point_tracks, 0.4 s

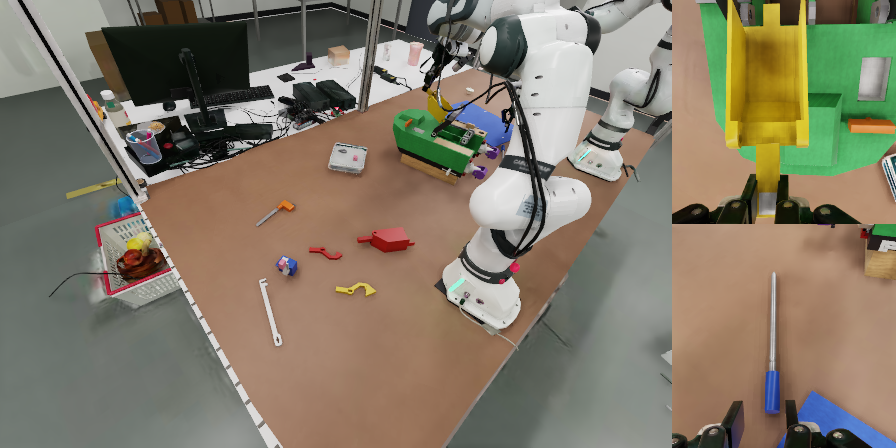R 844 -449 1395, -29 95 13, -93 -31 22, 33. L 370 -560 1182, -19 51 84, -59 62 -52, 16. Camera 752, 7 -67 -74
0: (520.0, 106.1, 1.380)
1: (516.6, 132.3, 1.389)
2: (505.0, 129.7, 1.400)
10: (441.1, 58.1, 1.082)
11: (424.6, 88.8, 1.173)
12: (428.4, 85.5, 1.192)

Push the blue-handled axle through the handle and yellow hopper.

0: (519.3, 106.6, 1.382)
1: (515.8, 132.8, 1.393)
2: (504.1, 130.1, 1.405)
10: (441.1, 58.1, 1.082)
11: (425.4, 88.1, 1.177)
12: (427.5, 86.3, 1.188)
